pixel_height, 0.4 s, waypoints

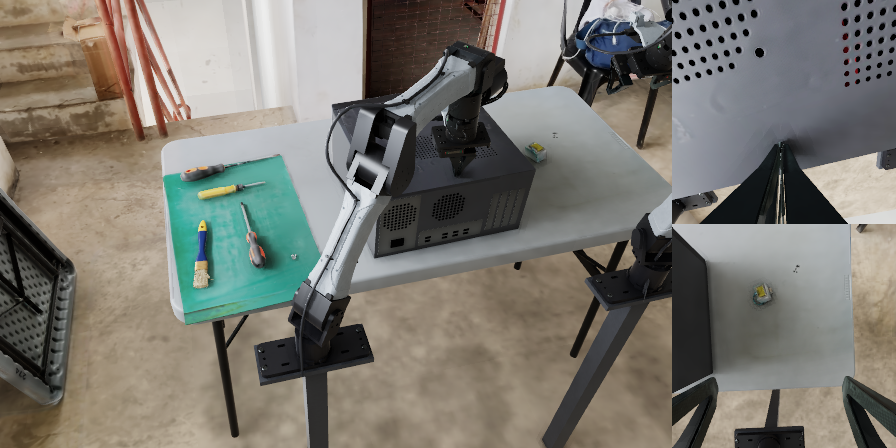R 608 604 1047, -10 90 43, 98 1 21, 98. L 243 719 918, 6 100 6, 100 -6 7, 4. Camera 906, 0 69 72, 100 0 0

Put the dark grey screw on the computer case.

R633085302 L457169186500501500497
